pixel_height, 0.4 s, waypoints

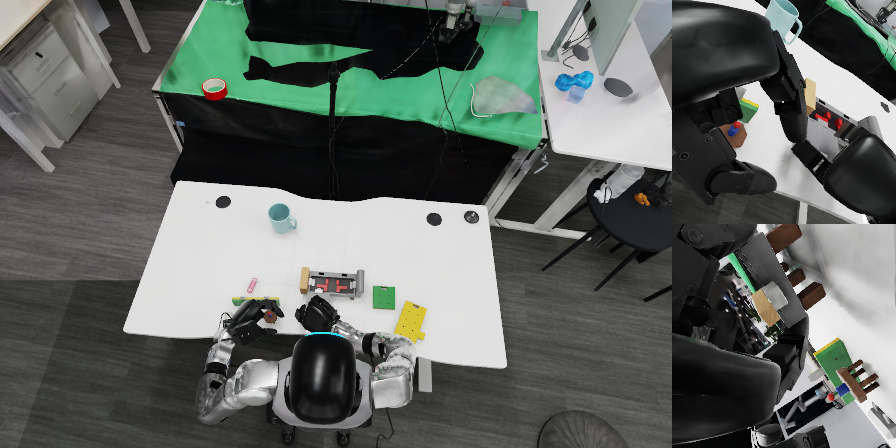R -41 1219 404, 5 73 68, -100 1 6, 71, tips -13 42 132, -14 126 131, -48 45 63. L -152 1138 337, 77 62 -15, -36 22 -91, 36, tips 5 -66 132, 5 -107 131, -40 -46 63. Camera 1255, 1 86 51, 100 -2 0

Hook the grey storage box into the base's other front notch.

R318311028499501500457i500500500 L277323117500500500504t500500500i500500500
